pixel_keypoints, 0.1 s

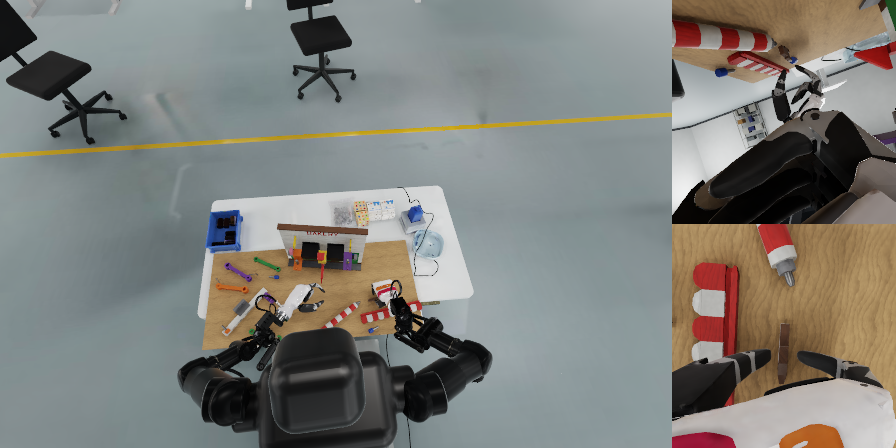R 160 306 1268, -26 51 82, -30 -85 43, 20, tips -24 123 188, -26 165 195, -32 130 140, -50 131 137, -69 135 136. L -48 277 1160, 94 15 31, 10 -98 17, 28, tips 25 123 190, 26 172 195, 33 132 138, 50 134 137, 68 137 134. Camera 1314, 0 -49 -87

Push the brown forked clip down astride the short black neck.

R549595500541618498535600502i500499500 L461604502492601501491615503t500501500i500500500
